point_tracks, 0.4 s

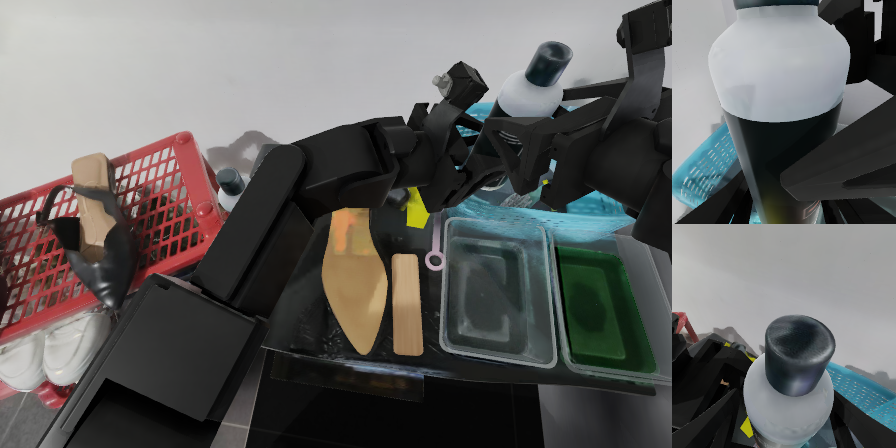R 181 -104 322, -36 -57 74, 90 -41 12, 65. L 178 -81 372, 96 -14 23, 23 86 -45, 46. Camera 480, -8 -45 -89
0: (657.0, 171.8, 0.233)
1: (486.2, 132.3, 0.317)
2: (559.9, 99.6, 0.327)
10: (396.0, 161.6, 0.345)
11: (509.1, 174.6, 0.357)
12: (482.4, 129.5, 0.387)

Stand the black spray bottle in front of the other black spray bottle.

0: (727.2, 203.0, 0.204)
1: (518.5, 150.6, 0.288)
2: (599.4, 113.8, 0.298)
10: (392.9, 164.2, 0.345)
11: (503.1, 170.3, 0.360)
12: (482.7, 136.0, 0.383)
